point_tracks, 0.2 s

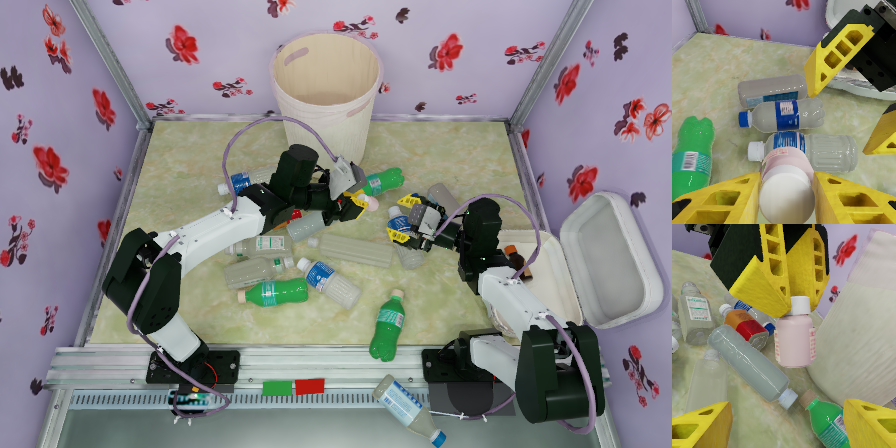R 135 -15 877, -87 -33 38, 37 -93 2, 56. L 54 -54 869, 87 1 49, 25 85 -47, 25. Camera 946, 1 -49 -87
0: (451.4, 235.8, 0.832)
1: (391.6, 233.3, 0.876)
2: (404.2, 200.8, 0.878)
10: (310.8, 196.6, 0.810)
11: (363.7, 207.8, 0.859)
12: (358.0, 190.9, 0.880)

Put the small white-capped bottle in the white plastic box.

0: (434.8, 226.7, 0.841)
1: (377.0, 221.4, 0.887)
2: (390.8, 190.2, 0.885)
10: (310.8, 196.6, 0.810)
11: (362.1, 203.0, 0.864)
12: (359.6, 195.5, 0.874)
